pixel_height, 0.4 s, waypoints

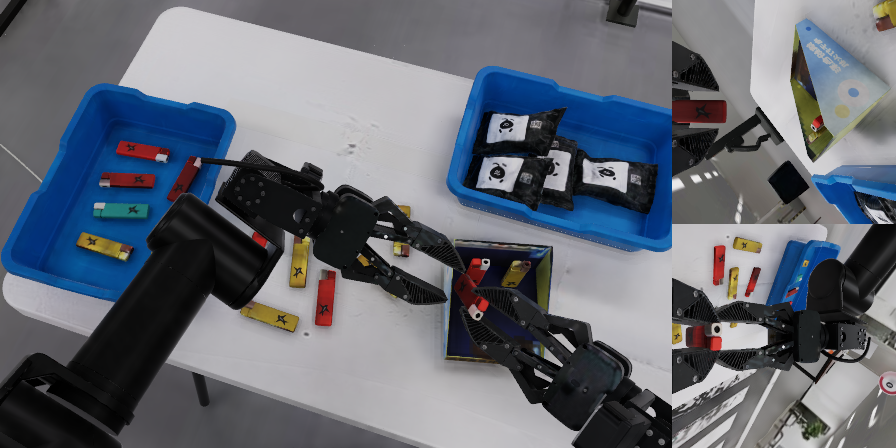R 156 675 231, -68 24 70, 48 -57 67, 23. L 124 698 271, 87 37 -32, 48 -57 66, 36. Camera 874, 0 90 44, 100 0 0

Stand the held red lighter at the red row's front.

R492311190481530511489 L421254161531500520501
